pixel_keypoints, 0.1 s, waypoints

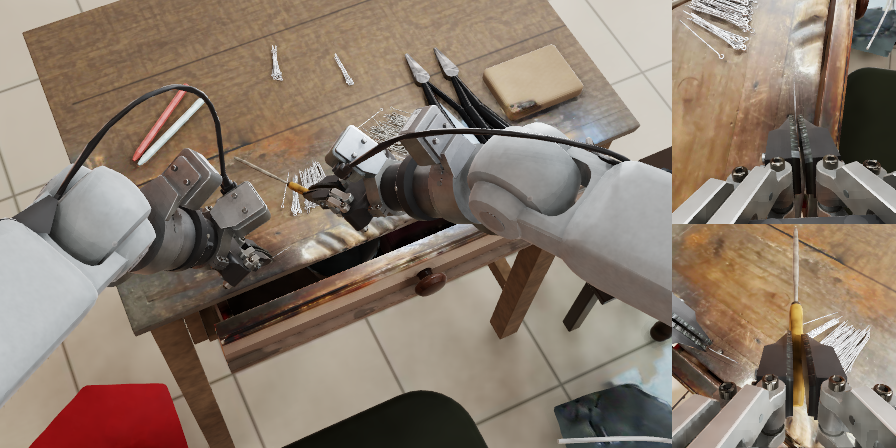R -27 -35 1002, -62 1 78, 49 -77 41, 9. L -83 40 1014, 40 15 90, 60 70 -38, 2. Camera 937, 0 -47 -88

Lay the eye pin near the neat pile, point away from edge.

R544453497470470499479450495 L368488470423511478412497476
